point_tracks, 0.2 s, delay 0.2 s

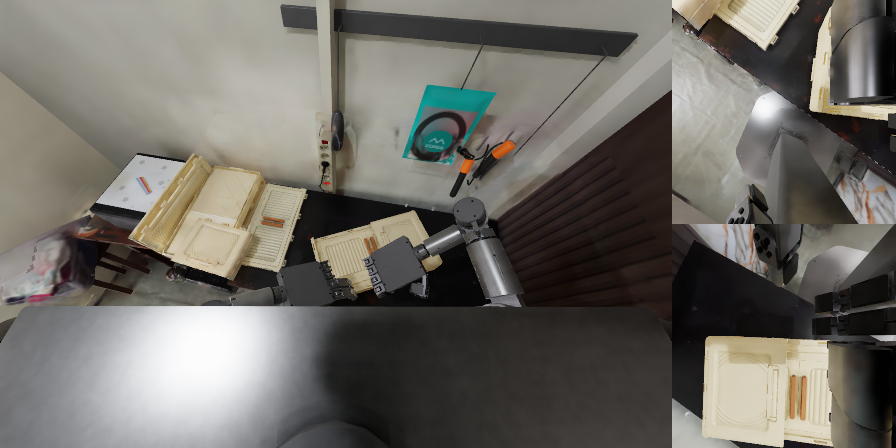R 219 204 742, 49 39 78, 78 20 -59, 48, tips -107 -44 148, -124 -94 149, -102 -113 150, -52 -80 42, -35 -102 41. L -75 271 693, -29 66 69, 38 -58 72, 168, tips -105 4 160, -204 187 112, -182 211 113, -47 84 40, -28 104 41. Base. Camera 987, -1 -48 -88
0: (391.9, 278.9, 0.649)
1: (393.1, 282.5, 0.762)
2: (413.0, 290.1, 0.722)
3: (-0.107, -0.044, 0.148)
4: (-0.124, -0.094, 0.149)
5: (-0.102, -0.113, 0.150)
6: (-0.052, -0.080, 0.042)
7: (-0.035, -0.102, 0.041)
10: (321.4, 294.8, 0.610)
11: (324.5, 288.2, 0.761)
12: (296.1, 341.5, 0.625)
13: (-0.105, 0.004, 0.160)
14: (-0.204, 0.187, 0.112)
15: (-0.182, 0.211, 0.113)
16: (-0.047, 0.084, 0.040)
17: (-0.028, 0.104, 0.041)
base: (0.000, 0.000, 0.000)

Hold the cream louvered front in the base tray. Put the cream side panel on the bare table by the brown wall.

0: (391.9, 278.9, 0.649)
1: (393.4, 282.6, 0.762)
2: (412.6, 289.9, 0.723)
4: (-0.124, -0.093, 0.149)
7: (-0.035, -0.102, 0.040)
10: (321.3, 294.8, 0.610)
11: (324.5, 288.1, 0.761)
12: (296.1, 341.5, 0.625)
15: (-0.181, 0.211, 0.114)
16: (-0.047, 0.084, 0.039)
base: (0.020, -0.005, 0.033)
